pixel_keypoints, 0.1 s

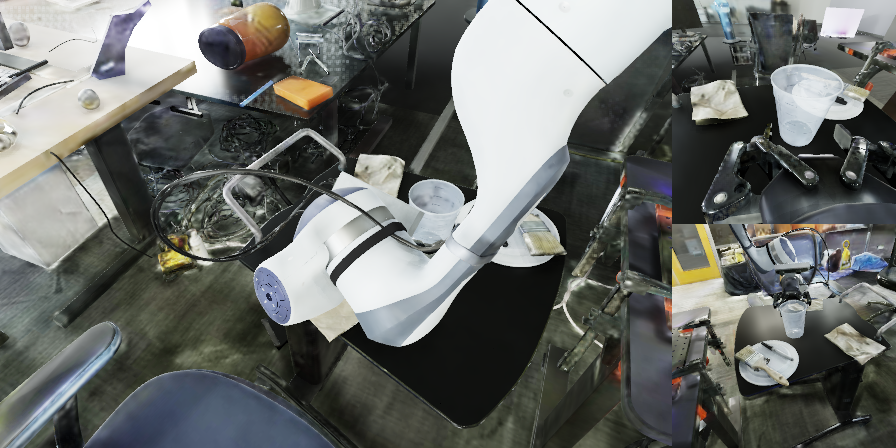R 143 15 718, 63 -19 75, 74 44 -51, 88. Camera 566, -2 -72 -69

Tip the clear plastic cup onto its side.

R557530548566487541617527548
